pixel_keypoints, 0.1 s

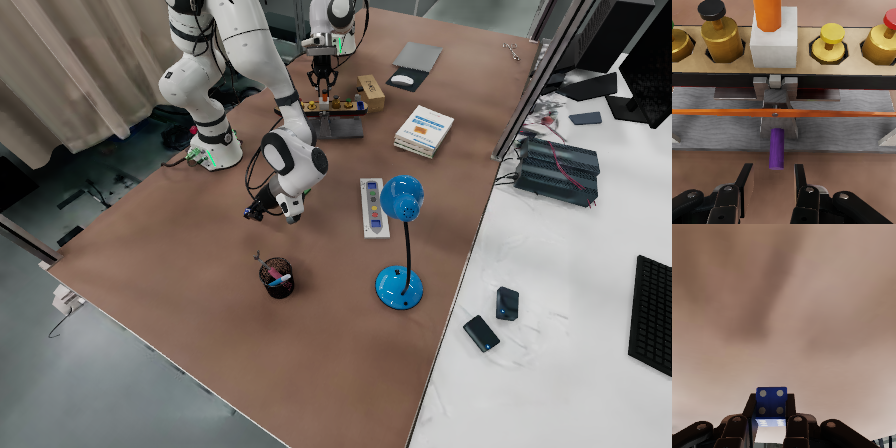R -285 -37 999, -70 37 62, -10 80 -59, 24. L -54 -572 1334, 3 95 31, -100 4 -3, 36. Camera 849, -1 -59 -81

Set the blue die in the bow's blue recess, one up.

R434460496415479489413487504 L486261500482307500493306500
